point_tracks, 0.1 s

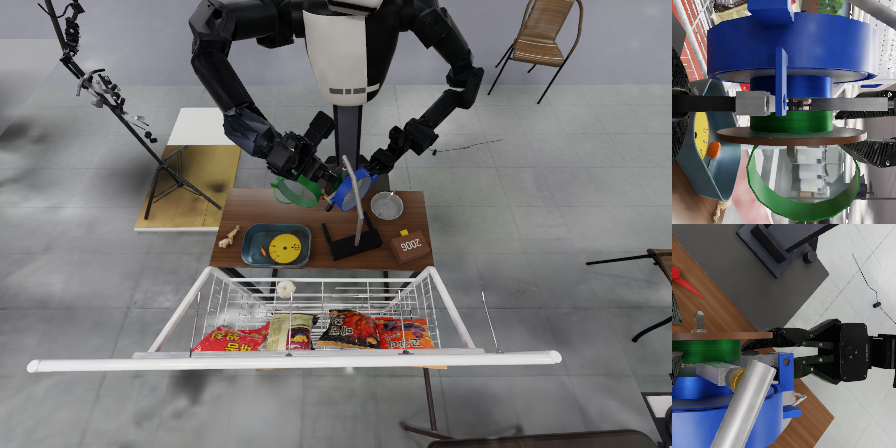R -12 -150 822, 42 4 91, 70 62 -35, 18. L 81 -146 956, -71 65 -27, -70 -63 33, 11. Camera 953, 0 -46 -89
0: (313.0, 166.9, 0.713)
1: (327.9, 172.6, 0.829)
2: (336.4, 179.4, 0.815)
10: (380.2, 164.4, 0.989)
11: (355.2, 181.4, 0.961)
12: (361.5, 186.3, 0.951)

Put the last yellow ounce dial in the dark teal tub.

0: (313.2, 167.3, 0.718)
1: (329.9, 174.5, 0.830)
2: (334.3, 178.1, 0.823)
10: (380.2, 164.5, 0.989)
11: (356.3, 182.3, 0.959)
12: (360.4, 185.5, 0.952)
